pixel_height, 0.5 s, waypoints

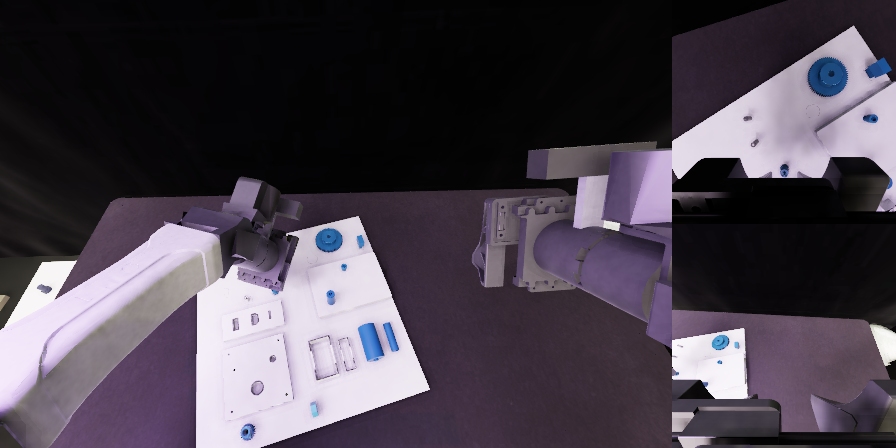R 220 346 185, -4 67 74, 100 -1 6, 74. L -139 521 230, 9 93 34, 96 1 -29, 35. Camera 565, -2 81 58, 100 3 0

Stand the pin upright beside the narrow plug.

R506259219500500500500 L274289024498500500501
